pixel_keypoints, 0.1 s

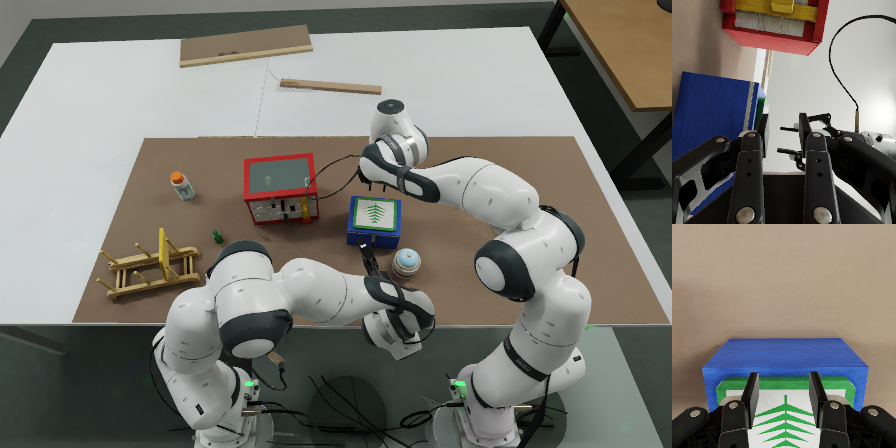R 136 -119 1218, 0 51 86, 99 10 -6, 43. L 79 62 1125, -33 -80 51, -15 -49 -86, 30. Camera 1130, -1 -51 -86

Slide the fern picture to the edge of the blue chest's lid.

R544411500530445500552447500 L546593524534535519532546525
